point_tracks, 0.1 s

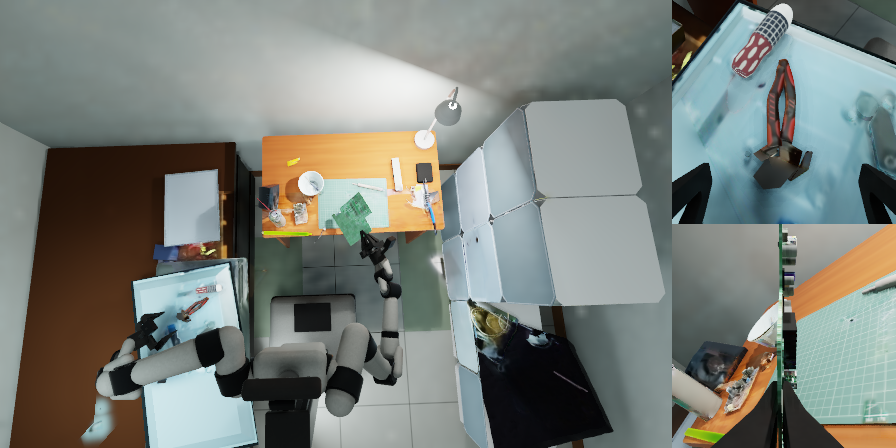R 108 36 1395, -50 -85 17, 64 -22 74, 2. L -629 370 1304, 56 -32 76, 63 76 -14, 82. Camera 1465, 0 -19 -98
0: (378.6, 259.0, 1.374)
1: (361.3, 233.7, 1.386)
2: (364.6, 232.3, 1.403)
10: (135.8, 341.5, 1.213)
11: (175.6, 334.0, 1.297)
12: (160.3, 312.1, 1.312)

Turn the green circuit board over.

0: (377.5, 258.5, 1.378)
1: (361.6, 232.4, 1.390)
2: (364.0, 231.6, 1.406)
